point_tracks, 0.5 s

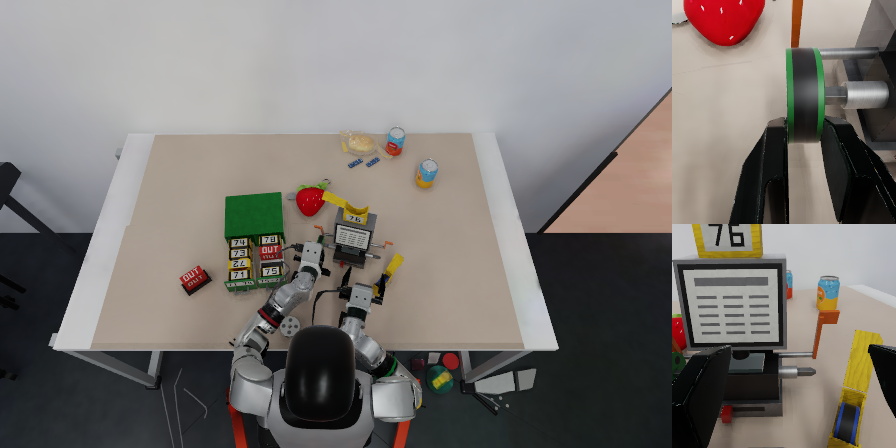R 79 129 1043, 25 -84 48, 97 23 -11, 79. L -51 79 1175, 21 -53 82, 97 22 -11, 17. Camera 1107, 2 -51 -86
0: (355.8, 317.2, 0.985)
1: (347.8, 268.8, 1.048)
2: (384.8, 277.9, 1.038)
10: (307.5, 277.1, 1.076)
11: (324.7, 252.3, 1.173)
12: (312.5, 249.5, 1.177)

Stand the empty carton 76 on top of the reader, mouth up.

0: (355.8, 317.1, 0.985)
1: (347.8, 268.8, 1.049)
2: (384.8, 277.9, 1.038)
10: (312.1, 278.4, 1.075)
11: (328.0, 253.3, 1.172)
12: (316.9, 250.7, 1.175)
